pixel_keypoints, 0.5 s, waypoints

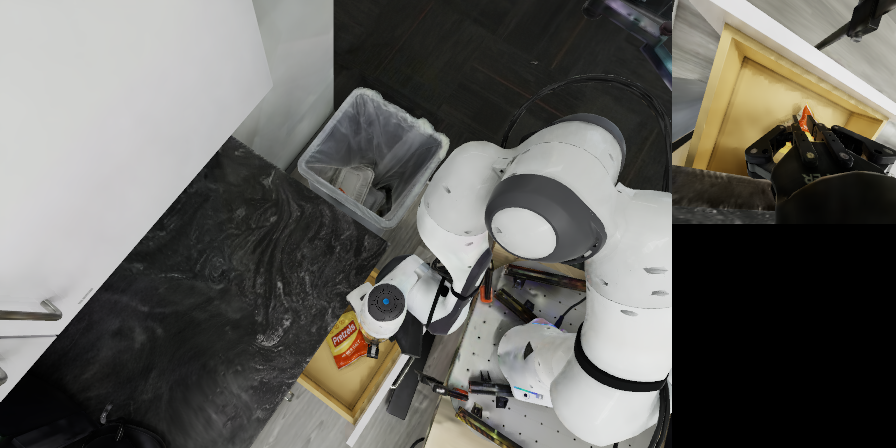R 101 292 1022, 3 44 90, -19 88 -42, 22. Camera 998, 1 -25 -97

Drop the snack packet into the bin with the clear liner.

R534644502529652500527675497
